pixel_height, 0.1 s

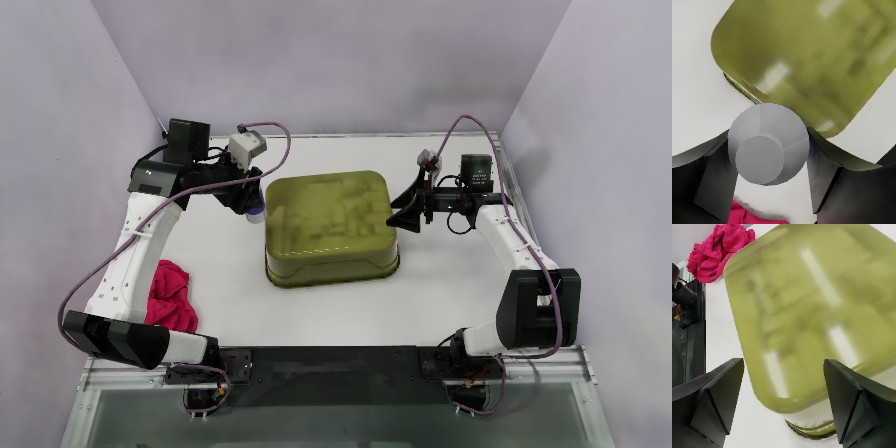R 128 731 470, -96 19 18, 24 38 90, 66. L -195 657 469, 52 69 50, 70 -1 -72, 50. Camera 949, -1 86 51, 100 1 0

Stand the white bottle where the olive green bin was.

R374207235532494499519 L297193286503548494458
